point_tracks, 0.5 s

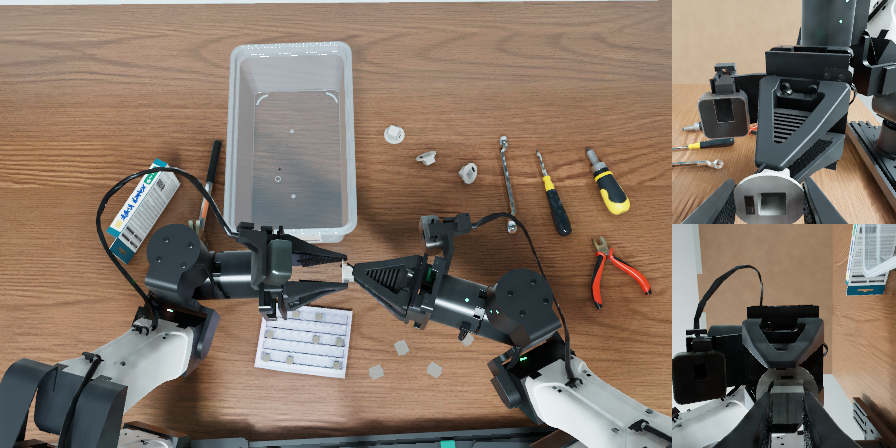R 32 60 743, -95 -28 15, 4 36 93, 16. L 2 57 742, 100 -3 -2, 2 94 -35, 32. Camera 926, -3 -34 -94
0: (462.3, 304.7, 0.725)
1: (363.0, 270.0, 0.726)
2: (363.0, 278.5, 0.760)
10: (236.4, 275.0, 0.745)
11: (338.1, 293.5, 0.733)
12: (337.1, 251.3, 0.751)

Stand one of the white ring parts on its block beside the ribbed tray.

0: (492.1, 293.6, 0.720)
1: (391.8, 256.2, 0.721)
2: (394.7, 261.8, 0.770)
10: (231.1, 278.4, 0.746)
11: (332.9, 292.7, 0.737)
12: (331.3, 255.4, 0.755)
